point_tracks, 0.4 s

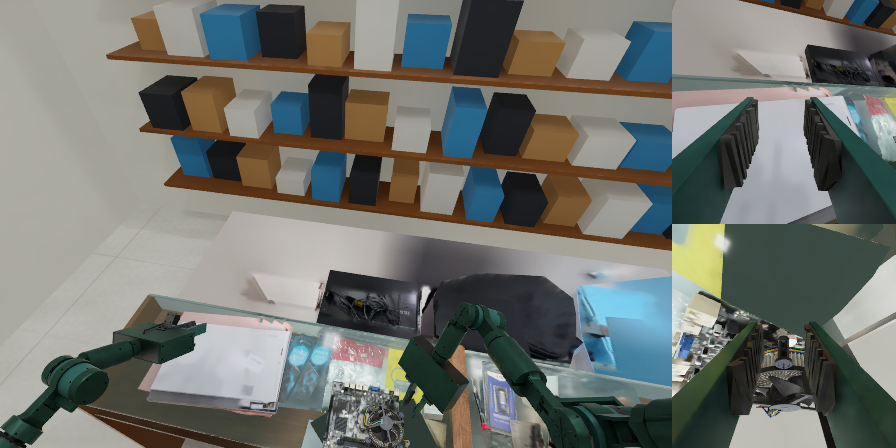R 191 465 816, -33 89 32, 53 46 -71, 27. L -362 268 829, 38 4 92, 92 2 -39, 30. Base. Camera 948, 0 -73 -69
0: (431.2, 371.9, 0.777)
1: (404.6, 398.7, 0.832)
2: (417.5, 414.7, 0.799)
10: (154.1, 341.4, 0.718)
11: (203.6, 329.0, 0.820)
12: (189.0, 326.1, 0.839)
base: (0.000, 0.000, 0.000)

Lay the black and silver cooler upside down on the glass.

0: (429.7, 374.6, 0.779)
1: (403.2, 401.3, 0.834)
2: (416.0, 417.1, 0.801)
10: (154.2, 341.5, 0.719)
11: (203.5, 329.1, 0.820)
12: (189.1, 326.2, 0.839)
base: (0.000, 0.000, -0.001)
